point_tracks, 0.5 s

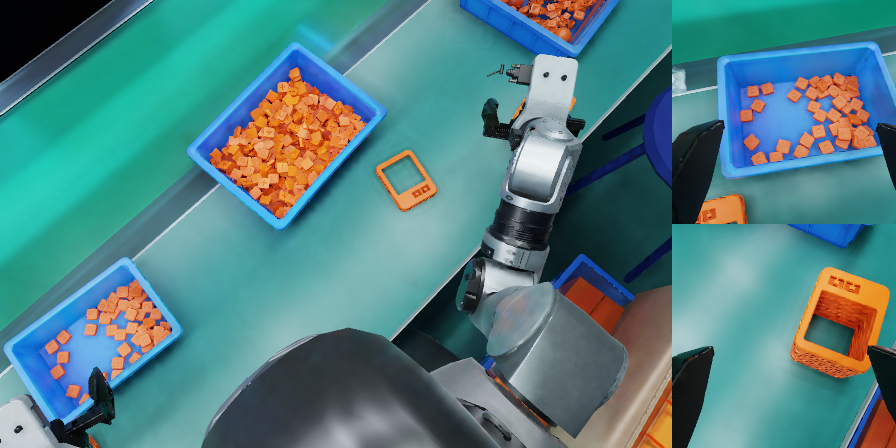R 254 -152 731, 14 -47 87, 98 20 -5, 82. L -303 189 593, -38 -49 79, 87 -48 12, 82. Camera 776, 0 -29 -96
0: (540.0, 141.7, 0.626)
1: (485.7, 105.3, 0.734)
2: (560.3, 119.4, 0.729)
10: (58.0, 491.8, 0.499)
11: (103.6, 372.1, 0.599)
12: (17.7, 419.9, 0.587)

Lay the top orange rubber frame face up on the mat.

0: (548.8, 110.9, 0.644)
1: (511.2, 92.6, 0.764)
2: (576.1, 128.4, 0.748)
